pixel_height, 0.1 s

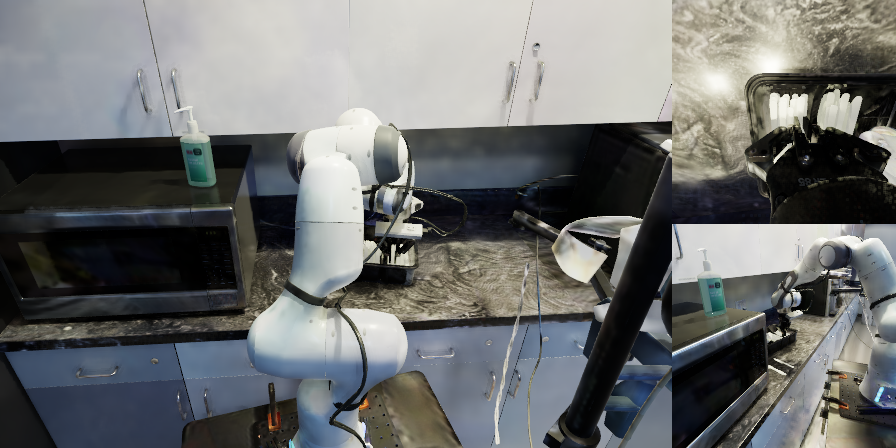R 182 766 1089, 1 100 3, -99 1 13, 13. Camera 818, 0 50 86, 100 0 0

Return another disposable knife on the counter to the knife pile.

R393257057501500500487
